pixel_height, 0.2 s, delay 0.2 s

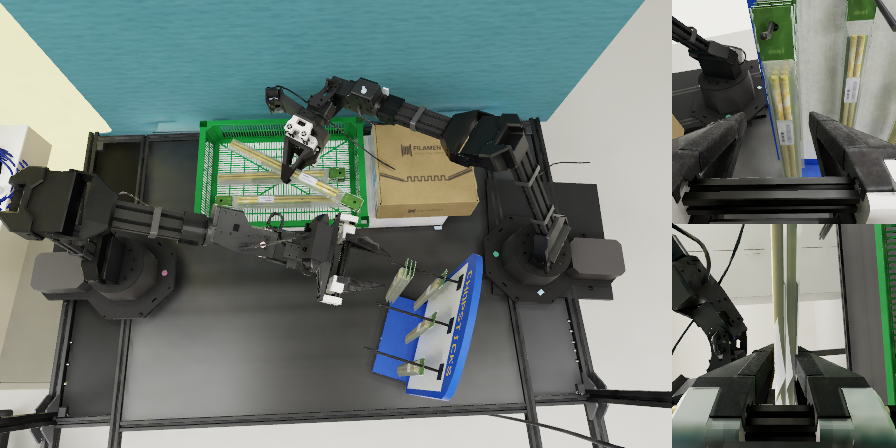R -97 800 375, -49 13 -86, 7 99 11, 9. L 79 768 183, 97 17 -19, -20 8 -98, 47. Camera 1032, 0 95 33, 100 0 0

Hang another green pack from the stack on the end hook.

R286176232500500500496 L373264263516489532501
